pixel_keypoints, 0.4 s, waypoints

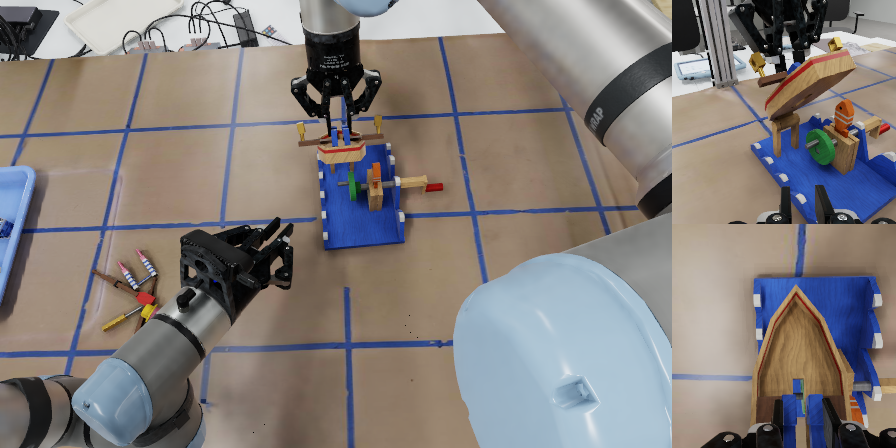R 6 -161 650, 7 63 77, 100 -9 -2, 29. L -84 8 600, 45 -56 69, 88 41 -23, 21. Camera 698, -5 -41 -91

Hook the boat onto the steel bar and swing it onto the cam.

R501278478499369497511367498 L396586500456515501435500499
